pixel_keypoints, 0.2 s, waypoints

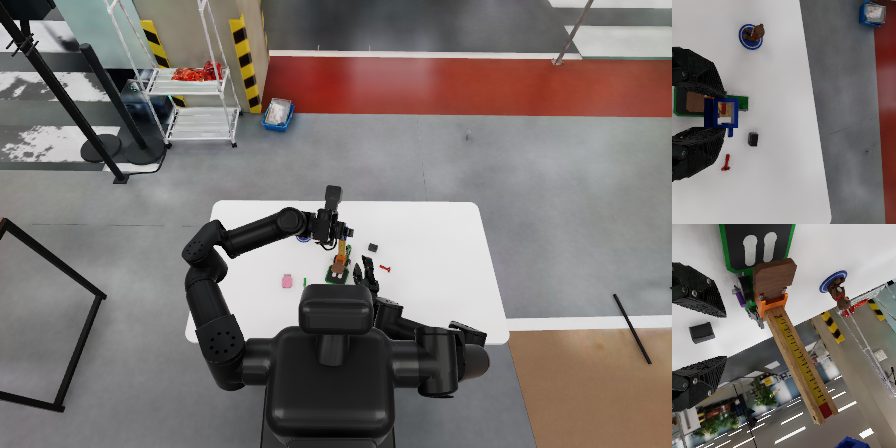R 96 142 1462, -12 -69 71, 43 -68 -59, 47. L 19 26 1299, 22 7 97, 96 16 -23, 36. Camera 1384, 1 -54 -84

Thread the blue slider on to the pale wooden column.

R530591500519563502530545498 L500509502509512507504509500
